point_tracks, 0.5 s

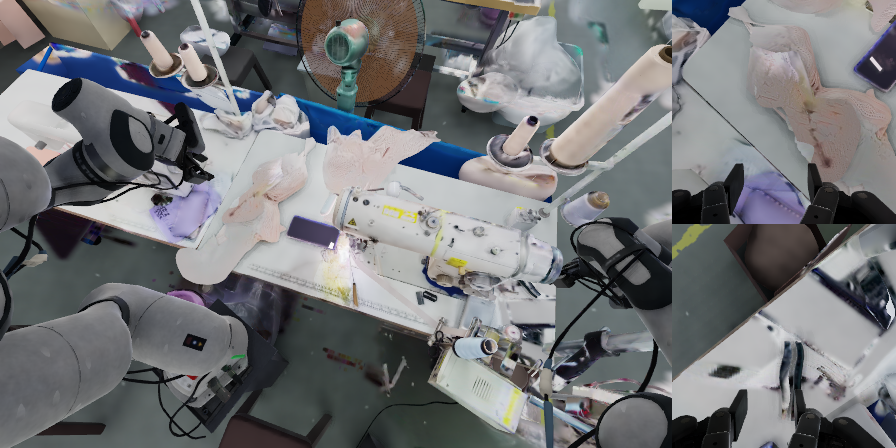R 595 140 851, -13 37 92, -83 48 -30, 43. L -351 -151 847, 27 18 95, 40 87 -28, 58. Camera 920, 0 -42 -91
0: (594.3, 264.7, 0.740)
1: (562.3, 269.6, 0.860)
2: (547.9, 281.9, 0.841)
10: (172.3, 150.4, 0.734)
11: (210.4, 180.3, 0.836)
12: (202.2, 156.6, 0.858)

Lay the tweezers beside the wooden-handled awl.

0: (594.6, 264.8, 0.739)
1: (562.4, 269.8, 0.859)
2: (548.1, 282.0, 0.840)
10: (147.3, 165.5, 0.752)
11: (193.1, 188.2, 0.852)
12: (182.0, 166.8, 0.875)
